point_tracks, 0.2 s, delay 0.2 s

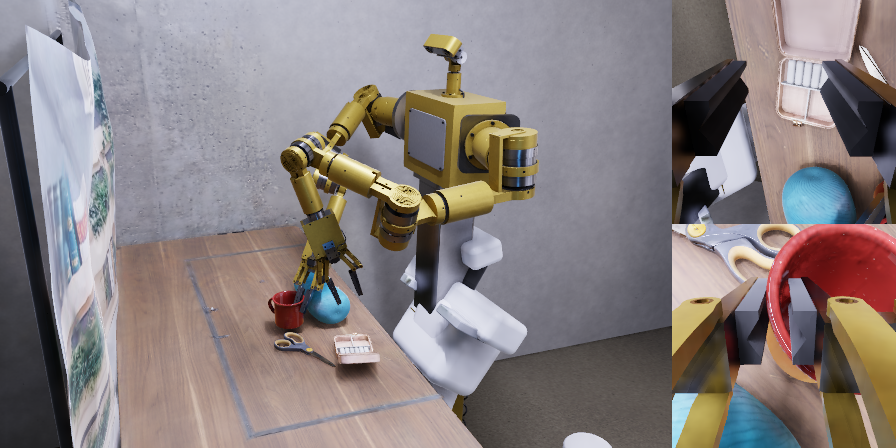R -102 234 1761, -33 92 -21, -92 -27 28, 11. L 31 177 1560, 34 87 37, -92 38 -5, 45. Camera 907, 0 -94 -34
0: (314.3, 267.2, 1.786)
1: (305.1, 308.5, 1.756)
2: (295.1, 305.1, 1.765)
10: (331.8, 254.2, 1.515)
11: (336.3, 299.8, 1.558)
12: (360.1, 289.7, 1.561)

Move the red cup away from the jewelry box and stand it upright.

0: (313.9, 266.1, 1.786)
1: (302.6, 306.7, 1.758)
2: (296.2, 304.5, 1.764)
10: (331.8, 254.2, 1.515)
11: (336.1, 299.9, 1.558)
12: (360.3, 289.6, 1.561)
